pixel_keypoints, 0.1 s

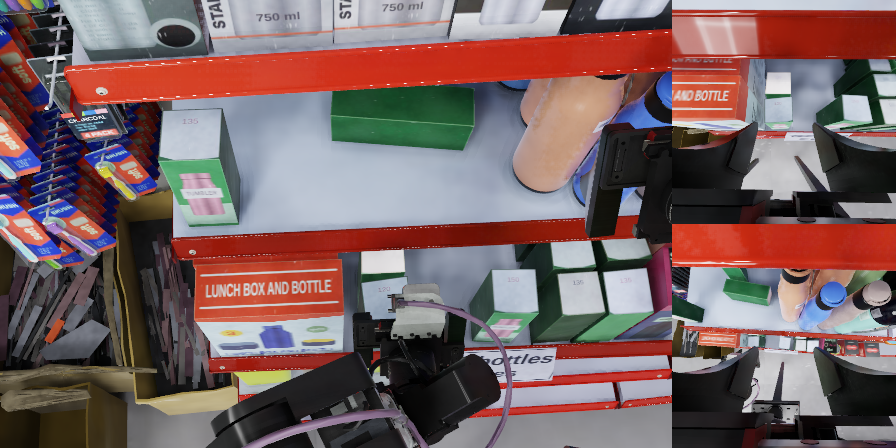R 277 -43 653, -9 -55 83, 99 -10 5, 87. L 91 129 960, -2 -68 73, 100 -5 -1, 86. Camera 884, 0 -38 -93

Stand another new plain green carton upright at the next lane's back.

R861543500 L578726472605612479523618473
